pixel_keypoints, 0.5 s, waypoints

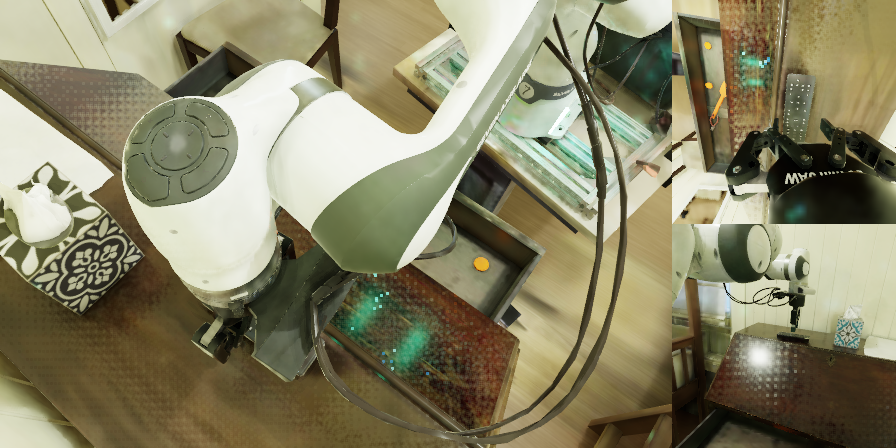R -93 107 603, 0 44 90, -51 77 -38, 76. Camera 885, 0 -44 -90

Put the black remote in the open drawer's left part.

R414600565453600552403694557
